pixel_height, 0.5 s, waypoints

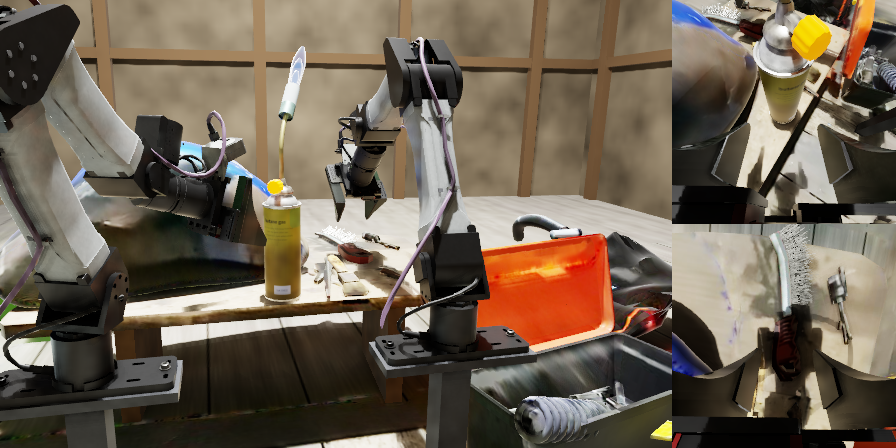R 39 237 1164, -23 72 65, 94 0 34, 67. L -151 206 842, 68 32 66, 69 -1 -72, 87. Camera 336, 0 22 98, 100 -1 0

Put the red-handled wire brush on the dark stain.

done
